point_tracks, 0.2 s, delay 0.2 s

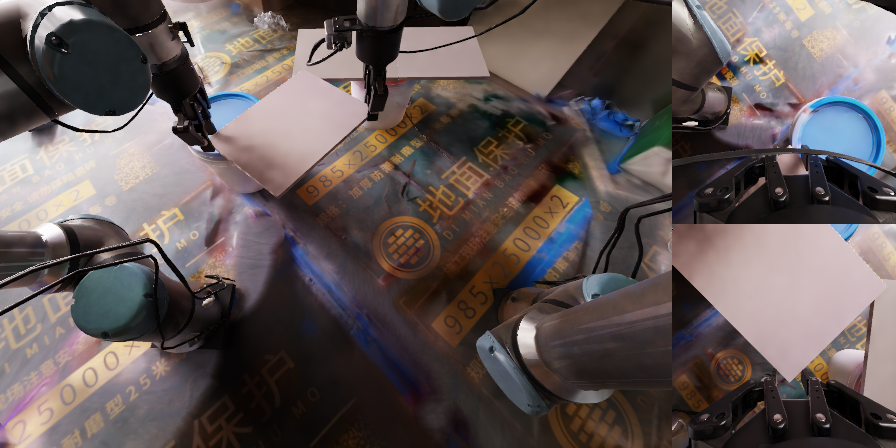R 75 -247 568, 3 43 90, -8 -90 44, 41. L -257 -173 540, 1 44 90, -8 -90 44, 41. Camera 651, -2 -43 -90
0: (377.3, 50.6, 0.460)
1: (373.3, 118.5, 0.555)
2: (369.4, 98.1, 0.582)
10: (176.8, 84.4, 0.432)
11: (210.8, 127.2, 0.553)
12: (207.0, 150.0, 0.526)

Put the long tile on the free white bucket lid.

0: (363.3, 48.9, 0.456)
1: (360.2, 117.3, 0.552)
2: (358.6, 96.8, 0.577)
10: (164.3, 73.6, 0.437)
11: (202.5, 117.7, 0.559)
12: (196.3, 139.9, 0.533)
